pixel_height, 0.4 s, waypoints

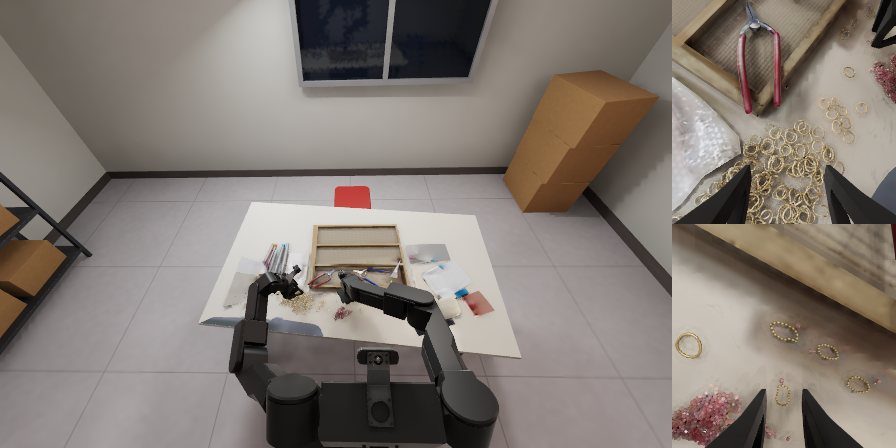R 28 1197 618, -2 100 4, 91 0 41, 23. L -201 1119 641, 55 79 26, 54 -11 -83, 49. Camera 1216, -2 74 68, 100 3 0

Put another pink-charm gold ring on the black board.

R350303007499501499502 L298289097500500500501
